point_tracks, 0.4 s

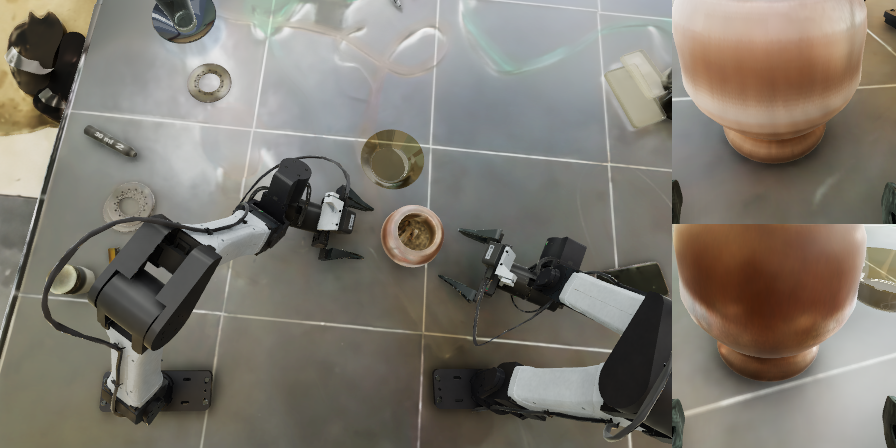R 236 62 740, -86 -36 37, 43 -89 12, 98. L 52 15 748, 93 27 25, -21 95 -22, 98. Camera 772, 3 -22 -97
0: (518.2, 280.8, 0.695)
1: (443.6, 282.7, 0.732)
2: (467.0, 228.8, 0.747)
10: (304.9, 215.2, 0.718)
11: (356.0, 260.3, 0.735)
12: (367.6, 203.8, 0.761)

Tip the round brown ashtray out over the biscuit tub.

0: (494.0, 274.5, 0.715)
1: (422.5, 278.2, 0.745)
2: (444.1, 226.3, 0.772)
10: (323.7, 220.1, 0.731)
11: (374.0, 263.4, 0.750)
12: (383.3, 207.9, 0.778)
